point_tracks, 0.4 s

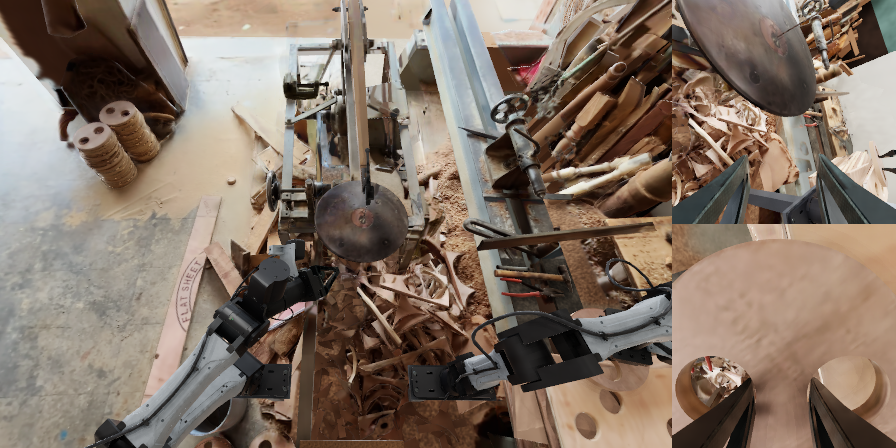R 585 265 758, 16 55 82, -26 82 -51, 40. L -22 112 801, 69 -26 68, 64 -22 -73, 49. Camera 923, 1 -49 -87
0: (637.2, 330.0, 0.660)
1: (605.4, 333.5, 0.774)
2: (609.1, 361.2, 0.743)
10: (285.2, 294.0, 0.720)
11: (336.3, 271.2, 0.776)
12: (317.3, 274.7, 0.827)

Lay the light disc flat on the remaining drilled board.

0: (661.0, 353.7, 0.640)
1: (627.5, 361.4, 0.744)
2: (628.9, 371.2, 0.735)
10: (272.1, 289.5, 0.708)
11: (323.4, 271.4, 0.777)
12: (301.5, 272.4, 0.822)
